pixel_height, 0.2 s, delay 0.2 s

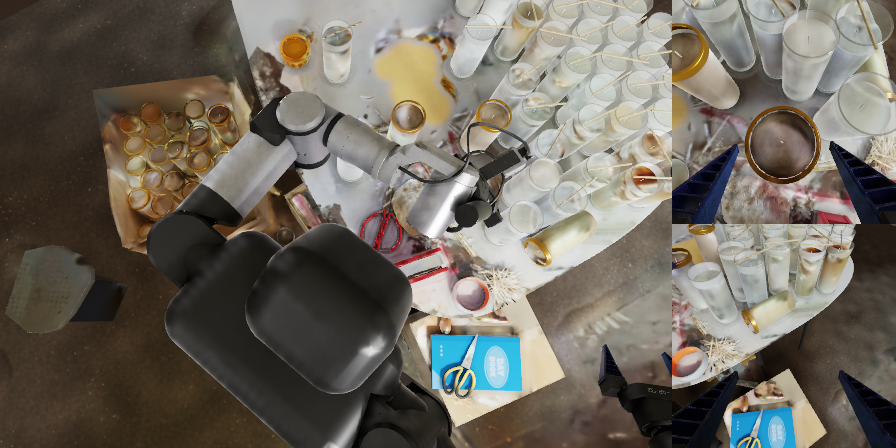R 551 800 -62, 13 58 81, 99 -4 -13, 103. L 313 851 271, 56 77 31, 49 0 -87, 93. Camera 1023, 0 98 22, 100 0 0

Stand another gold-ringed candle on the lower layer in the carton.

L484188151500499501501
